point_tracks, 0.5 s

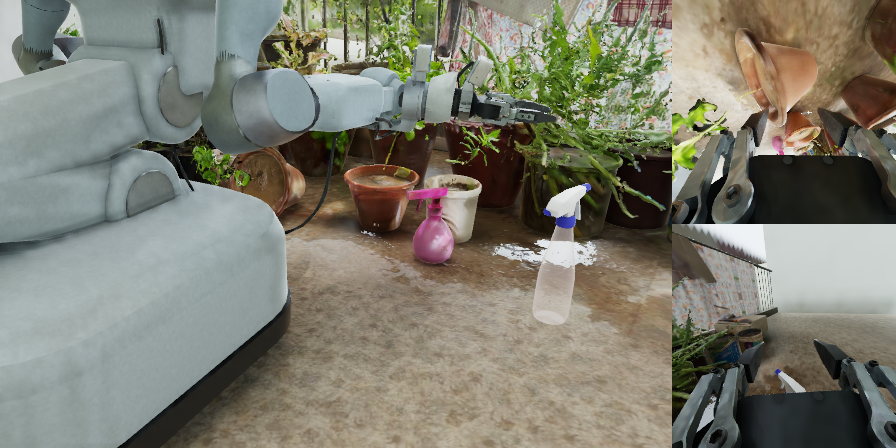R 358 -186 951, 97 16 -20, -24 37 -90, 71. L -225 -249 1526, 51 79 32, 53 -59 61, 69. Camera 588, 0 -92 -39
0: (476.0, 105.2, 0.974)
1: (546.0, 108.7, 0.992)
2: (551.0, 119.4, 0.910)
10: (227.0, 93.3, 1.487)
11: (262.6, 123.9, 1.553)
12: (242.2, 140.1, 1.499)

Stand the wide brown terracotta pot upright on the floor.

0: (476.0, 105.1, 0.974)
1: (546.0, 108.6, 0.992)
2: (551.0, 119.4, 0.910)
10: (227.7, 94.0, 1.477)
11: (264.9, 124.1, 1.539)
12: (243.9, 140.9, 1.485)
